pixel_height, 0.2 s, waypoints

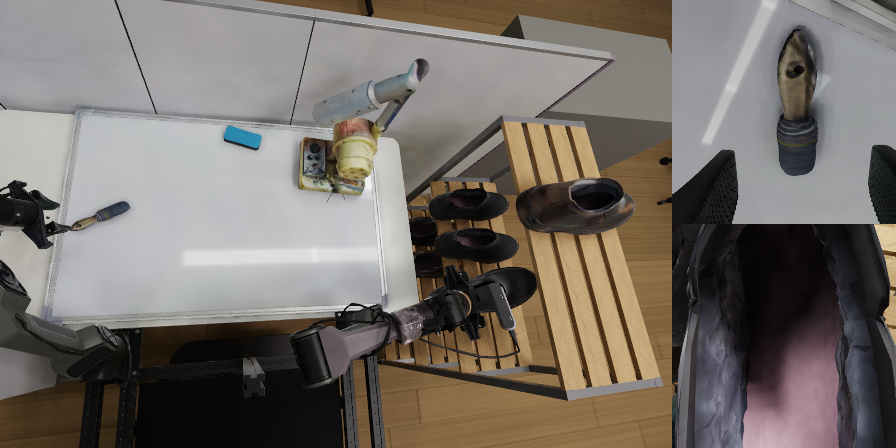R 514 775 88, 69 70 18, 27 -1 -96, 75. L -443 952 269, 32 92 21, -53 -1 85, 55. Camera 1057, 23 93 30, 97 -24 0

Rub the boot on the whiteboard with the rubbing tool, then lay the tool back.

R482316258497521496460 L058218105500500500499
